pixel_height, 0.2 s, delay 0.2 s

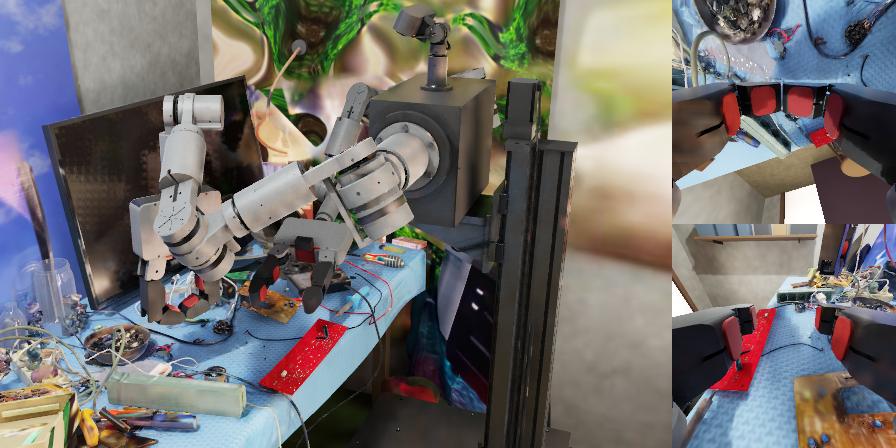R -122 772 1621, -29 27 -92, -95 0 30, 106. L -315 761 1472, -1 100 0, 81 1 58, 0. Camera 866, 0 34 94, 100 0 0

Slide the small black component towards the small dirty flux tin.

R282300094500500500499 L184327097500479500500
